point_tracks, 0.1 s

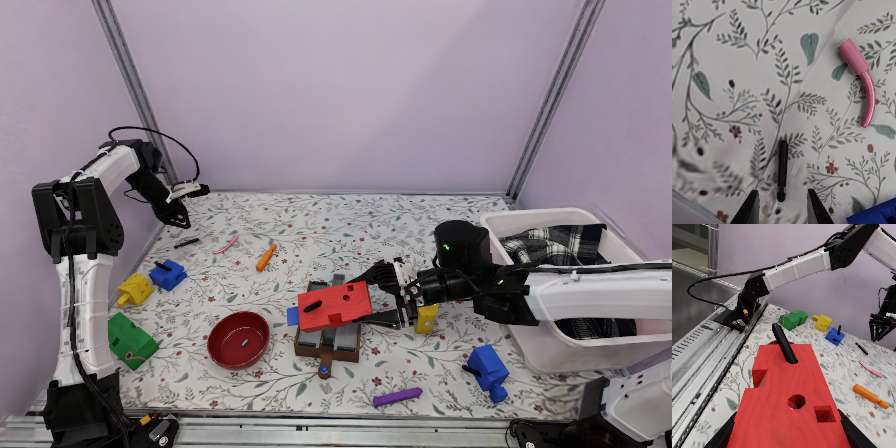R 35 130 532, -97 22 11, -14 -86 50, 60. L -427 -6 894, 25 62 75, 57 52 -63, 32. Camera 649, -1 -77 -64
0: (429.1, 287.1, 0.518)
1: (361.4, 325.7, 0.512)
2: (353.3, 279.0, 0.552)
10: (155.3, 192.6, 0.805)
11: (186.8, 226.9, 0.878)
12: (181.7, 217.3, 0.911)

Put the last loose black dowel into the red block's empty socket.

0: (429.0, 287.1, 0.518)
1: (359.2, 313.2, 0.522)
2: (355.2, 290.0, 0.542)
10: (154.1, 194.3, 0.812)
11: (183.7, 229.5, 0.883)
12: (179.1, 219.5, 0.917)
